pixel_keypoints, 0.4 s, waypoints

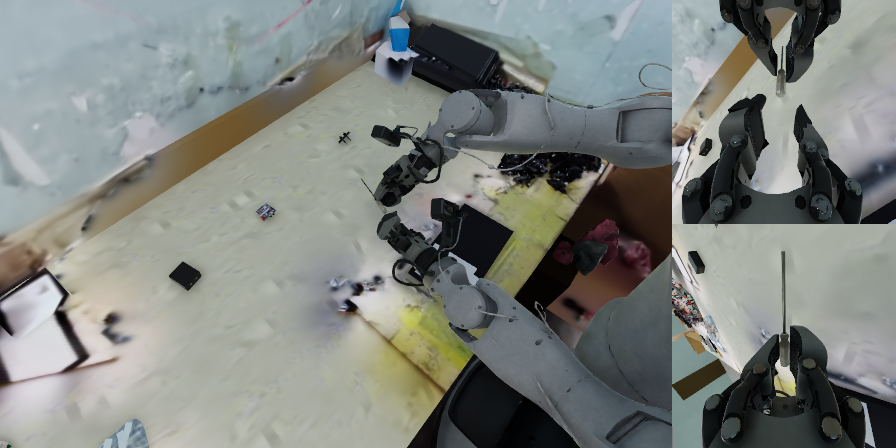R 97 -59 858, -65 58 49, 68 14 72, 10. L 118 -2 828, -51 -61 60, 68 14 72, 27. Camera 754, 0 -58 -81

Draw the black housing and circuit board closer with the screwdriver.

R583408500540460504546461496 L585542510555490506545486512
